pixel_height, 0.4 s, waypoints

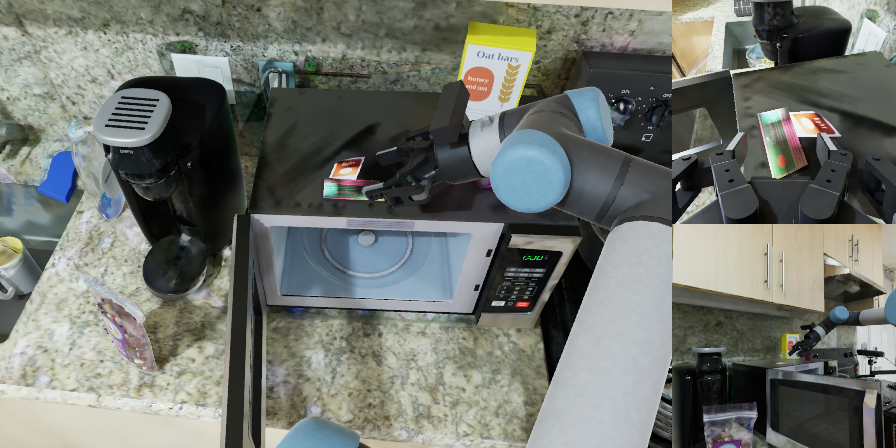R 64 585 559, -78 57 25, 31 1 95, 63. Camera 920, 0 78 62, 100 0 0

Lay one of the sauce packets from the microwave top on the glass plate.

R361183310500503500495
